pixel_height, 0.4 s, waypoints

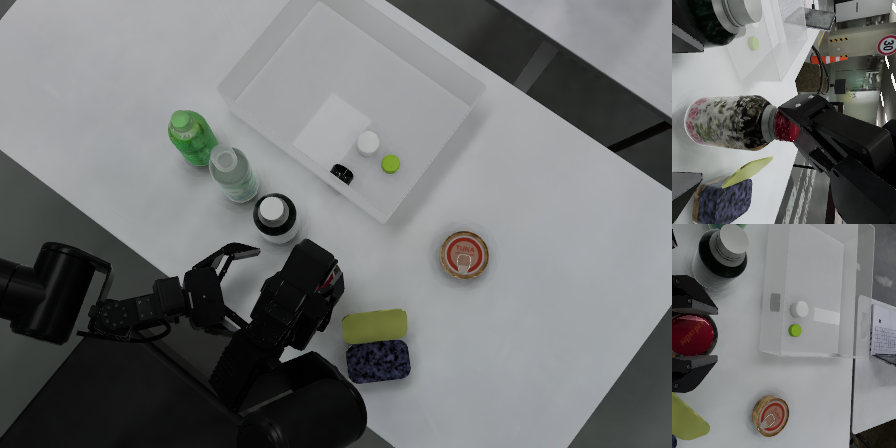R -21 862 86, 35 77 53, 84 -1 -54, 37. L -96 935 77, 94 27 23, 24 -1 -97, 96. Camera 1027, 0 98 18, 100 0 0

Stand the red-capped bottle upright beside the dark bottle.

R319275152500500500463 L278288090501506499499
